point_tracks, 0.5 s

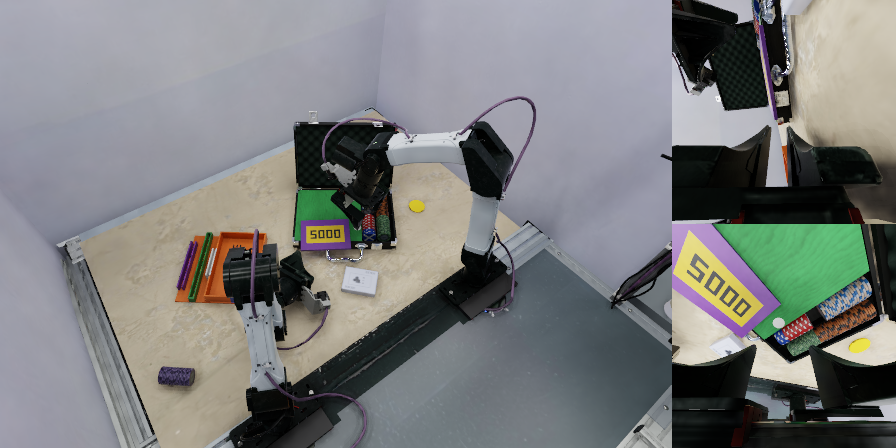R 80 -23 1148, -20 51 84, 61 -61 52, 85. L -103 99 1114, 52 -49 70, -14 76 63, 22. Camera 980, 1 -62 -78
0: (376.8, 190.9, 1.048)
1: (353.5, 227.1, 1.121)
2: (375.0, 204.7, 1.176)
10: (270.3, 286.8, 1.030)
11: (297.4, 265.7, 1.127)
12: (298.7, 254.7, 1.100)

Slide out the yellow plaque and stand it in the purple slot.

0: (379.3, 189.6, 1.046)
1: (355.1, 223.9, 1.125)
2: (377.9, 201.9, 1.175)
